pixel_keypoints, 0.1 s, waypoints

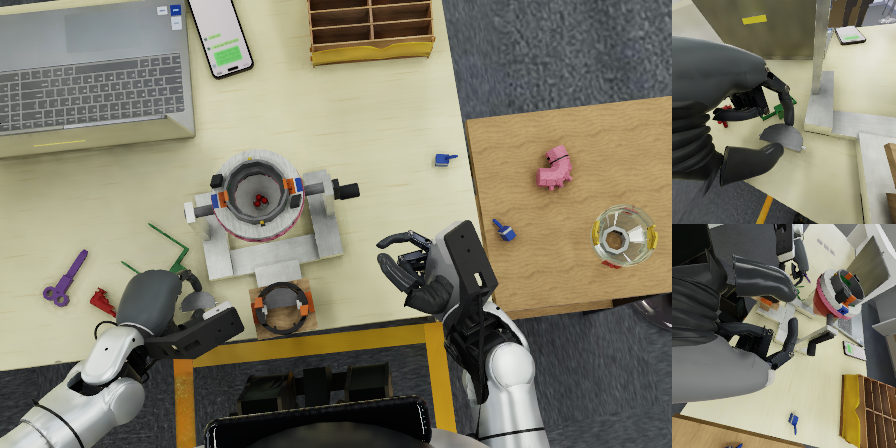R 65 36 1038, -96 -27 2, 17 -53 83, 27, tips 68 94 117, 66 121 143, 46 91 76, 21 106 83, 1 113 79. L -208 117 1187, 39 12 91, 17 97 -20, 24, tips 59 -111 96, 57 -138 125, 32 -104 59, 13 -114 66, -8 -116 61. Camera 1233, 0 -20 -98

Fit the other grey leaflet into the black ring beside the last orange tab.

R636577500547557499551524502t500501499i500499500m500500500 L316611496364625498363605495t500500500
